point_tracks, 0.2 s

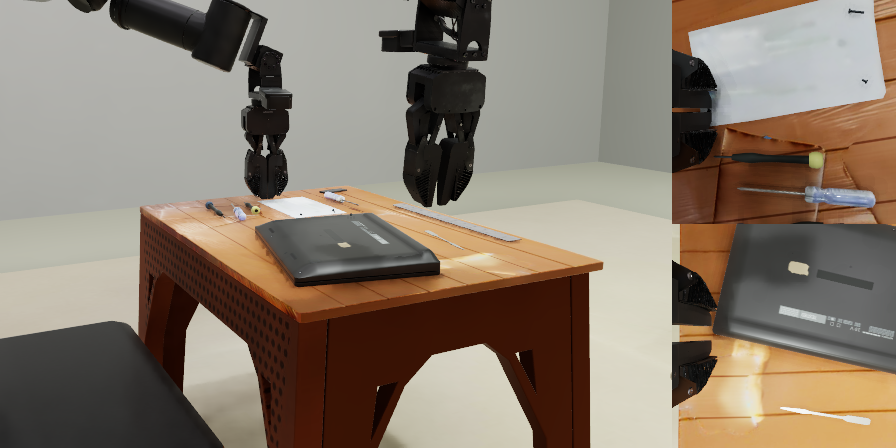R 127 -37 990, -6 94 33, 88 -11 46, 13. L -132 -63 1478, 0 97 23, -95 8 -31, 3. Camera 284, -1 -98 -22
0: (445.0, 102.1, 0.950)
1: (424.5, 196.5, 0.982)
2: (446.0, 194.0, 0.997)
10: (265.2, 128.4, 1.451)
11: (260.8, 191.6, 1.475)
12: (272.8, 190.9, 1.482)

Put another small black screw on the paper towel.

0: (445.1, 102.0, 0.950)
1: (424.5, 196.4, 0.982)
2: (446.2, 194.0, 0.998)
10: (265.6, 128.9, 1.450)
11: (262.0, 192.3, 1.473)
12: (272.4, 191.6, 1.479)
